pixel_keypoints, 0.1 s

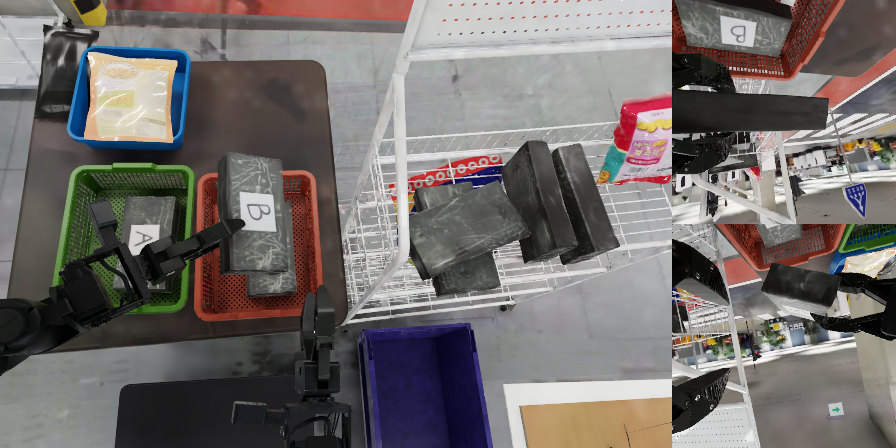R -33 106 720, -2 -96 29, 26 -28 -92, 80. L -180 8 784, 73 -35 59, 51 -30 -80, 48. Camera 867, 9 -32 -94

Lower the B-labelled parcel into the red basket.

R487712511489606517503594511 L347546526408508552404514506
